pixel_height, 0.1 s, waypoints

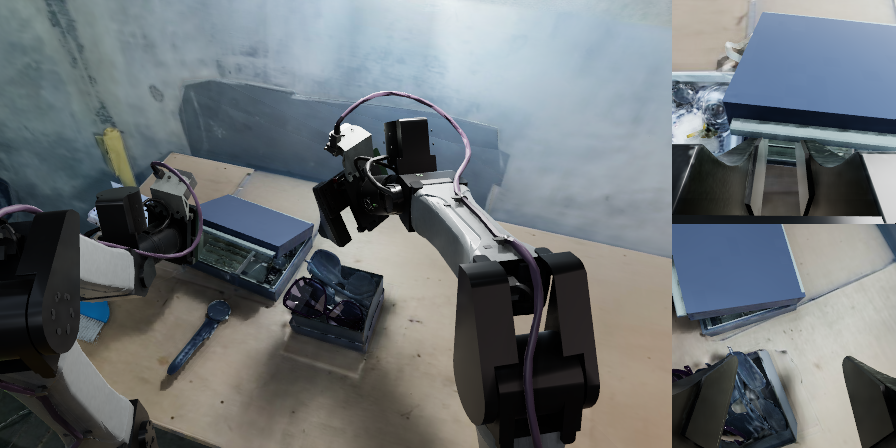R 10 562 559, -62 55 56, 68 2 74, 87. L -250 635 579, 31 40 86, 94 0 -35, 22. Camera 717, 0 72 69, 100 0 0

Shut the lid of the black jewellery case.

R342212163502499499500 L198244074502504499499
